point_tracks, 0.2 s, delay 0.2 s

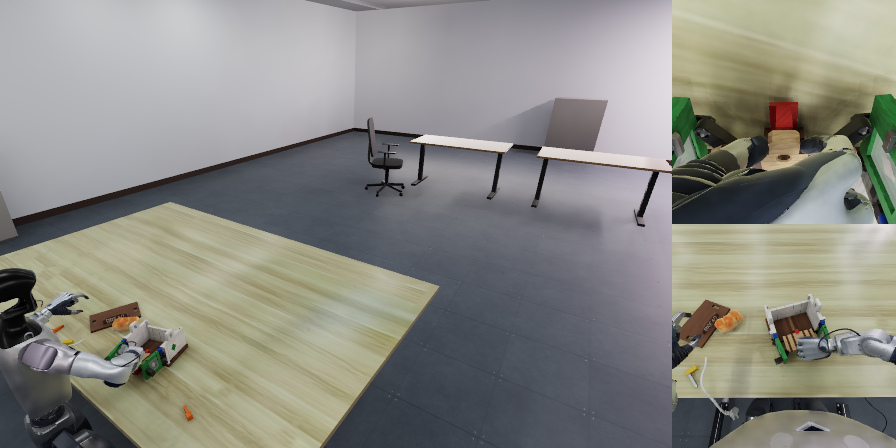R -781 539 1388, 9 69 71, -96 -13 25, 21, tips -5 78 133, -2 113 132, -12 81 87, -26 81 86, -39 85 77. L -1023 327 1466, 62 35 71, 22 -94 27, 42, tips 0 70 136, -1 127 135, 12 82 88, 27 82 88, 40 85 79. Camera 1109, 0 -91 -41
0: (115.6, 351.0, 1.302)
1: (136.5, 366.1, 1.382)
2: (127.7, 363.7, 1.393)
3: (-0.005, 0.078, 0.133)
4: (-0.002, 0.113, 0.132)
5: (-0.012, 0.081, 0.087)
6: (-0.026, 0.081, 0.086)
7: (-0.039, 0.085, 0.077)
10: (48.1, 298.8, 1.381)
11: (86.2, 297.2, 1.474)
12: (79.8, 312.5, 1.458)
13: (0.000, 0.070, 0.136)
14: (-0.001, 0.127, 0.135)
15: (0.012, 0.082, 0.088)
16: (0.027, 0.082, 0.088)
17: (0.040, 0.085, 0.079)

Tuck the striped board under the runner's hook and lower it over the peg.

0: (115.0, 352.6, 1.300)
1: (134.4, 365.8, 1.386)
2: (130.1, 364.7, 1.391)
5: (-0.011, 0.081, 0.086)
10: (48.1, 298.8, 1.381)
11: (86.3, 296.8, 1.475)
12: (79.7, 312.9, 1.457)
14: (0.000, 0.127, 0.135)
17: (0.040, 0.086, 0.079)
